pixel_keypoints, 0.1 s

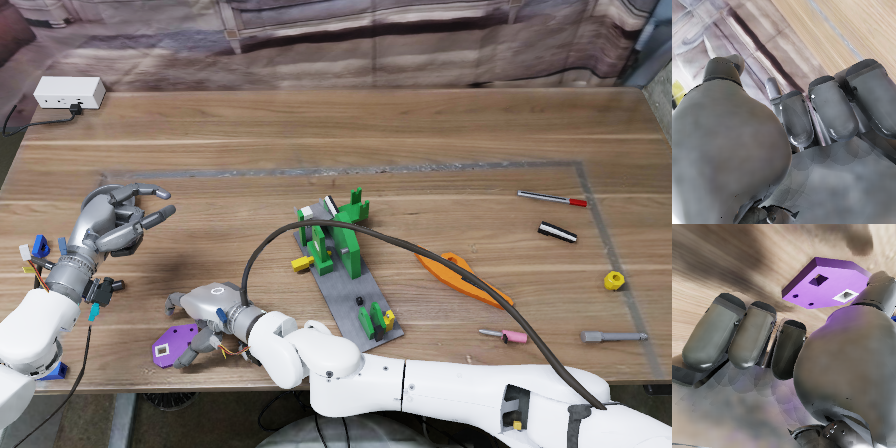R -264 195 902, -48 62 62, 30 78 -54, 85, tips -55 -113 235, -55 -217 235, -14 -141 137, 7 -140 130, 21 -146 122. L -271 -32 846, 90 -17 39, -42 -53 74, 31, tips -60 150 219, -60 189 219, -25 149 131, -6 151 126, 10 156 118. Camera 877, 0 -57 -82

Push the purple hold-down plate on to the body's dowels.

R369621507342634507350720504t500500500i500501500 L251489500329458502335484498i500500500
